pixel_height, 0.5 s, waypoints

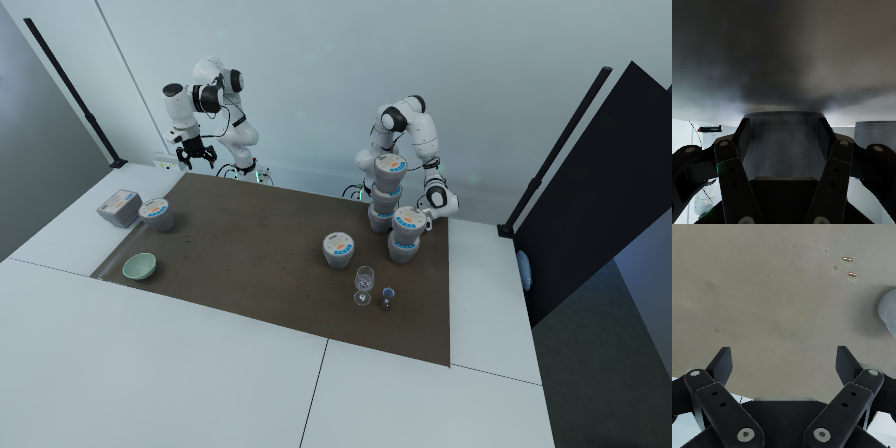R -579 795 1055, -2 100 -1, -100 -2 -10, 88. L 283 1153 1054, -86 50 4, -5 -1 -100, 65. Camera 1171, 0 74 68, 100 0 0

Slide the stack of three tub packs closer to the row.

R210167379497491498500 L376222024501501500499
